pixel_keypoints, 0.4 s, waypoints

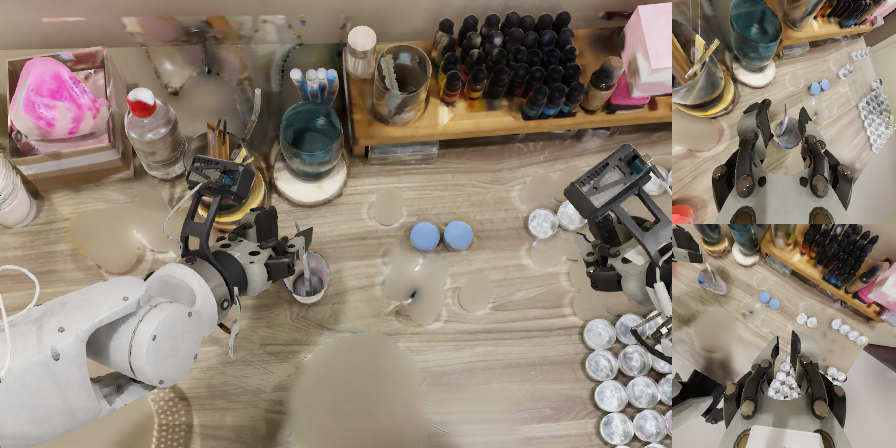R 253 12 837, -38 -26 89, 81 -56 18, 15. L -53 11 962, 54 -37 76, 84 18 -51, 34. Camera 1032, 0 -31 -95

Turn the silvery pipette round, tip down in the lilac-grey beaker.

R839574500739531500762505499 L396575510478517510444505508
